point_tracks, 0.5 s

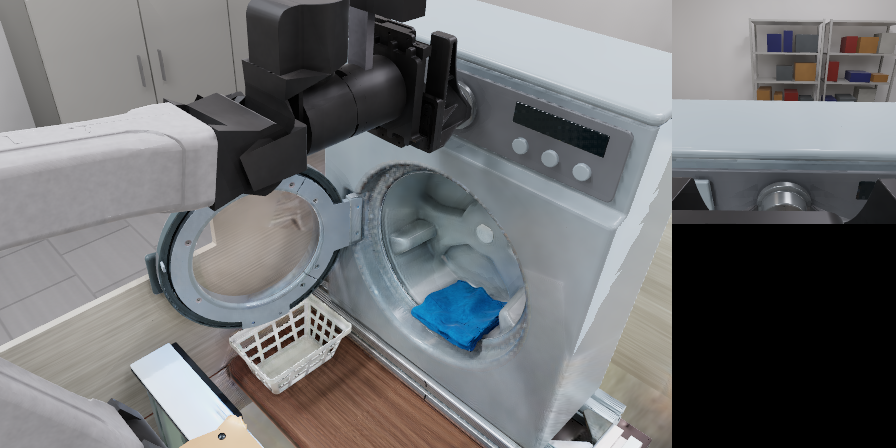R 104 -115 589, 74 -39 56, 68 44 -59, 42. Camera 688, 0 -80 -60
0: (354.3, 145.3, 0.522)
1: (418.4, 97.3, 0.607)
2: (467.6, 117.4, 0.570)

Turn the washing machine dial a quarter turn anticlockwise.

0: (354.9, 146.7, 0.521)
1: (429.1, 120.6, 0.608)
2: (459.3, 95.5, 0.566)
